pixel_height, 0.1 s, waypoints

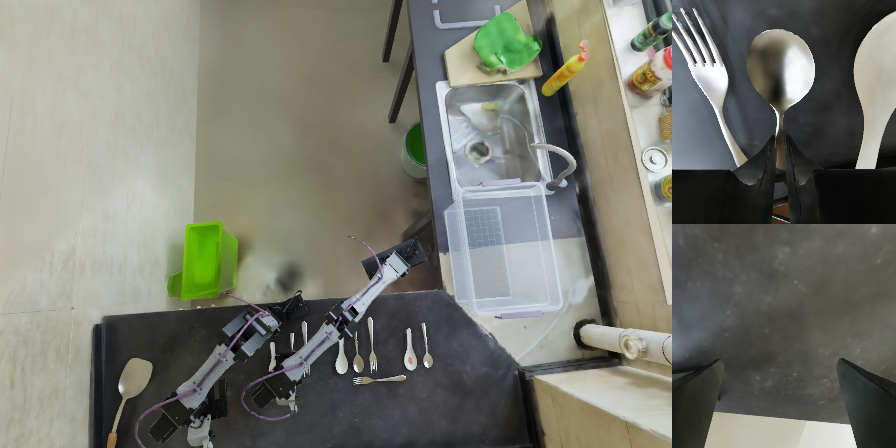R -385 1215 -313, 8 96 -27, -97 2 -22, 86. L -151 1319 -224, 3 100 -1, -100 3 -4, 6. Camera 1348, 0 99 17, 100 0 0

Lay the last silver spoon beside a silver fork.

R212390132501499501501 L293354024499493499494
